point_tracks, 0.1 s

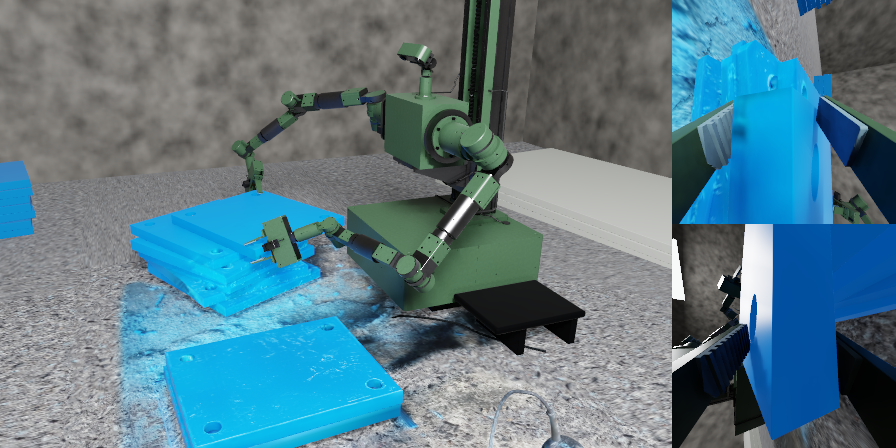R -325 -112 2457, 23 68 -69, -31 73 62, 60. L -273 92 1920, -89 32 32, -35 -94 -2, 58. Camera 965, 0 -94 -34
0: (254.0, 178.8, 2.540)
1: (260.0, 189.7, 2.433)
2: (255.6, 204.2, 2.482)
10: (283.7, 240.8, 1.881)
11: (247.7, 241.1, 1.919)
12: (256.1, 263.6, 1.921)

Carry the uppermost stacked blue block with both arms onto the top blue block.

0: (254.1, 177.9, 2.539)
1: (258.7, 192.1, 2.442)
2: (256.4, 199.3, 2.466)
10: (283.7, 239.3, 1.879)
11: (249.6, 244.4, 1.917)
12: (253.2, 255.1, 1.918)
